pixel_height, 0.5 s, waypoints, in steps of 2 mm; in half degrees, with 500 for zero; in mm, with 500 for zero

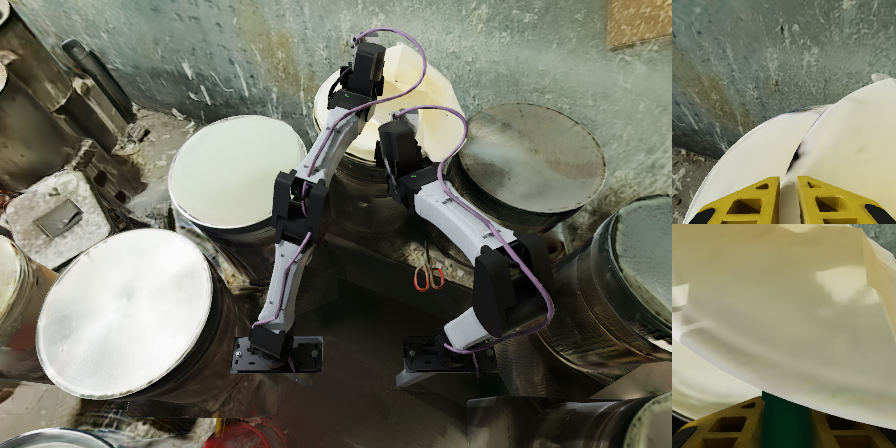R 129 673 567, 9 47 88, 99 2 -11, 18. L 49 619 757, 1 34 94, 100 4 -2, 9. Camera 1694, -2 89 46, 100 2 0

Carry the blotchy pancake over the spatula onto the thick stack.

R391152491498500497482 L355060547508494497491
